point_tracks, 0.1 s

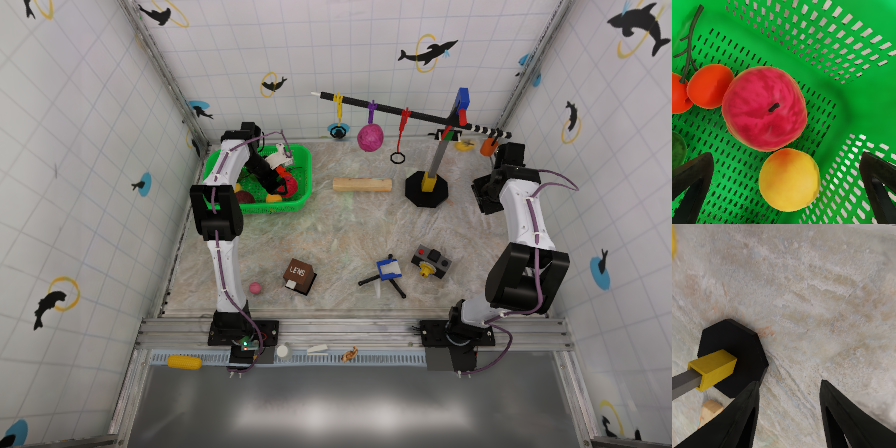R 426 -73 921, 15 10 98, 30 95 -14, 37. L -196 -138 1071, 38 36 85, 53 67 -52, 91. Camera 945, -4 -50 -87
0: (496.0, 190.9, 0.802)
1: (478.0, 190.2, 0.924)
2: (484.9, 208.2, 0.917)
10: (257.6, 165.3, 0.969)
11: (285.9, 193.6, 1.042)
12: (271.5, 174.0, 1.100)

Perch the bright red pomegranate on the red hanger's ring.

0: (496.0, 190.9, 0.802)
1: (478.1, 190.3, 0.924)
2: (485.0, 208.1, 0.917)
10: (262.2, 159.7, 0.943)
11: (289.7, 185.9, 1.034)
12: (267.7, 168.5, 1.075)
